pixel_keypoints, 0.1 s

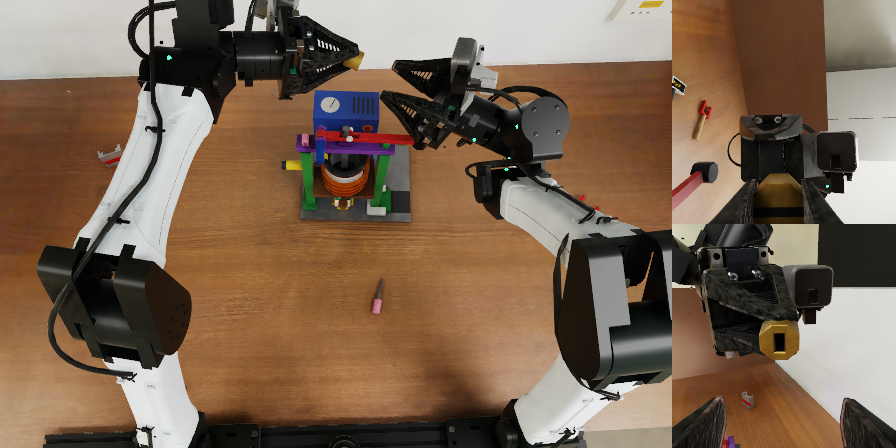R 79 -189 576, -92 -40 -7, 35 -86 37, 54. L 15 -218 560, 97 -9 23, 19 -29 -94, 24. Camera 787, 1 -37 -93

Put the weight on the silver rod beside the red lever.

R639345500551323498568258501 L420255519513248542510263501
